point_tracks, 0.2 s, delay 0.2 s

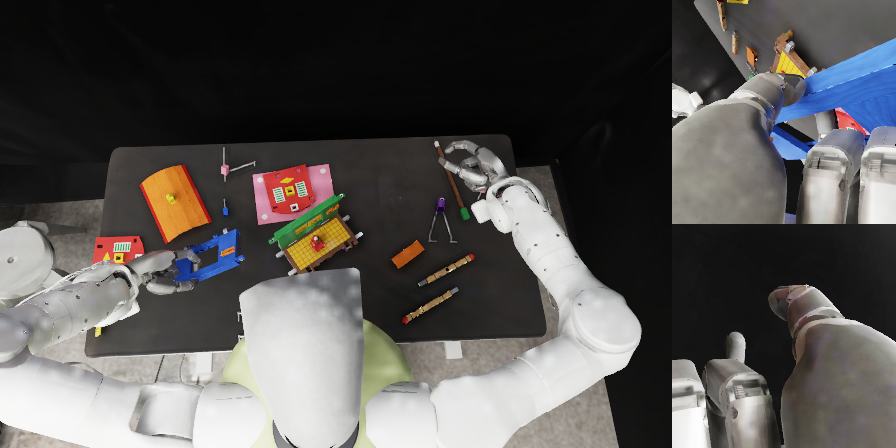R 267 -164 1112, -88 -23 41, -47 57 -67, 34, tips -43 -71 201, -39 -112 199, -20 -74 103, 1 -77 96, 20 -84 87. L -329 122 1083, 67 38 64, -13 -79 60, 17, tips -42 80 196, -41 106 197, -20 74 102, 0 76 96, 18 82 86. Camera 1217, 1 -33 -94
0: (496.4, 165.3, 1.063)
1: (449.1, 151.1, 1.131)
2: (442.3, 161.7, 1.094)
3: (-0.043, -0.071, 0.201)
4: (-0.039, -0.112, 0.199)
5: (-0.020, -0.074, 0.103)
6: (0.001, -0.077, 0.096)
7: (0.020, -0.084, 0.087)
10: (149.4, 259.0, 1.007)
11: (197.1, 269.0, 1.094)
12: (196.3, 282.4, 1.072)
13: (-0.042, 0.080, 0.196)
14: (-0.041, 0.106, 0.197)
15: (-0.020, 0.074, 0.102)
16: (0.000, 0.076, 0.096)
17: (0.018, 0.082, 0.086)

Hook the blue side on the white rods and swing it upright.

0: (496.5, 165.2, 1.063)
1: (449.4, 150.8, 1.131)
2: (442.3, 161.8, 1.093)
10: (153.5, 251.3, 1.004)
11: (202.5, 264.7, 1.081)
12: (202.1, 271.6, 1.069)
